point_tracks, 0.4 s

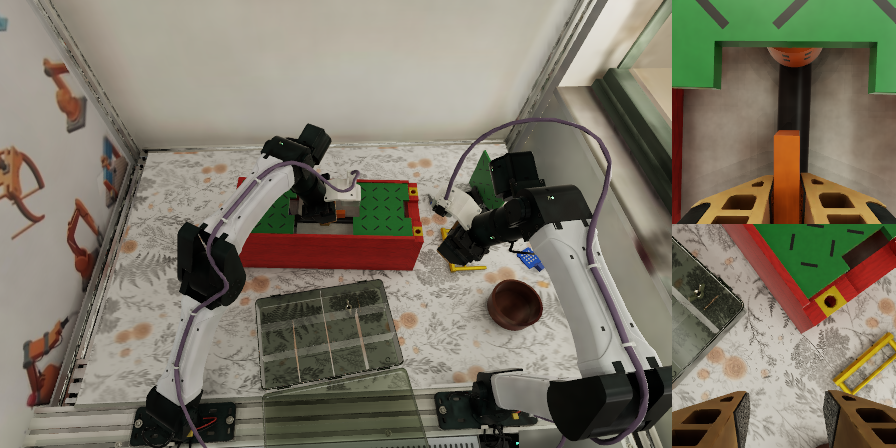R 217 34 747, -39 24 89, 60 -66 45, 38. L -10 -24 915, 41 44 80, 2 87 -49, 12. Camera 879, 1 -54 -84
0: (496.5, 227.2, 0.640)
1: (441.7, 252.2, 0.734)
2: (456.1, 231.5, 0.760)
10: (308.0, 187.2, 0.819)
11: (331.6, 219.5, 0.907)
12: (331.5, 207.9, 0.923)

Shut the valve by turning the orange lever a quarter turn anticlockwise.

0: (496.5, 227.2, 0.641)
1: (441.5, 252.4, 0.734)
2: (456.2, 231.3, 0.760)
10: (308.8, 189.9, 0.811)
11: (331.8, 214.6, 0.910)
12: (328.8, 207.9, 0.920)
